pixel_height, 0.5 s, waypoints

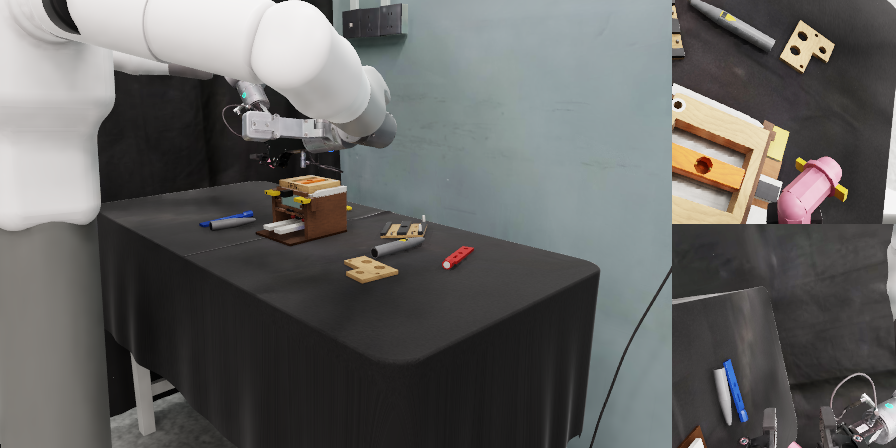R -144 128 1033, -77 19 61, -1 -96 29, 30. L -130 171 1253, 39 70 -60, -44 -43 -79, 20. Camera 360, 0 26 97, 100 1 0

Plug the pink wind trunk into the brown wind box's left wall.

R247169188493528572501 L271176120483453532480
